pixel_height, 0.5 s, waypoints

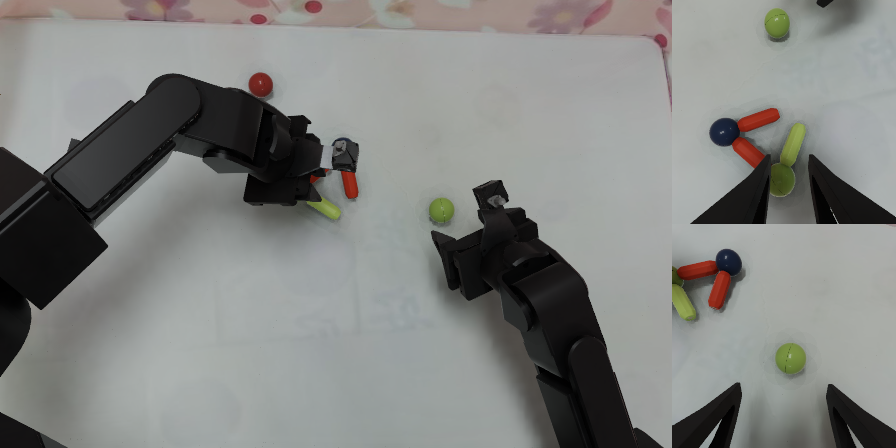R 211 722 174, -29 74 61, 90 0 43, 65. L 26 710 223, 53 84 -7, -16 2 -99, 29. Camera 790, 7 97 24, 100 -7 0

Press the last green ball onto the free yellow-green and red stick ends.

R459229061501528499501 L313185066500534507501
